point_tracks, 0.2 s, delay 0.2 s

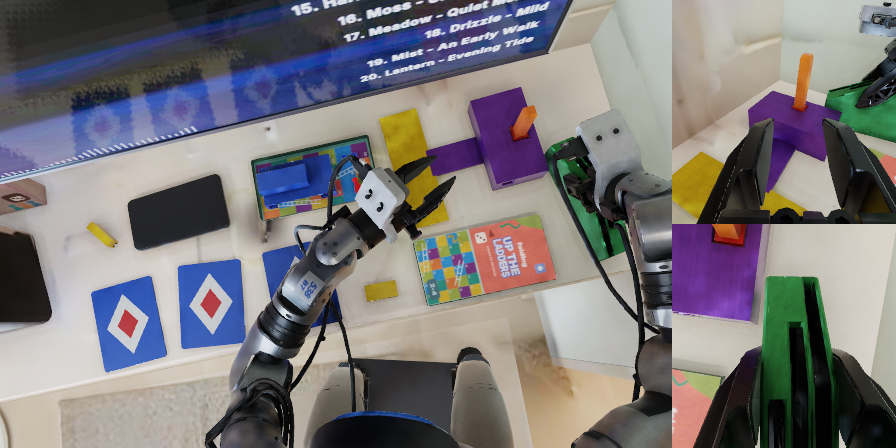R 319 -65 785, -9 -29 95, 92 -38 -3, 34. L 128 -65 756, 79 -60 11, 60 73 -31, 33. Camera 850, -12 -18 -98
0: (633.4, 197.2, 0.671)
1: (562.3, 182.3, 0.786)
2: (601.3, 166.2, 0.784)
10: (363.4, 230.3, 0.742)
11: (452.8, 187.4, 0.747)
12: (425.0, 157.6, 0.764)

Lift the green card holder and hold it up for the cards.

0: (631.3, 197.3, 0.672)
1: (572.7, 177.6, 0.786)
2: (587.0, 171.5, 0.786)
10: (363.4, 230.3, 0.742)
11: (453.2, 187.8, 0.747)
12: (424.6, 157.2, 0.764)
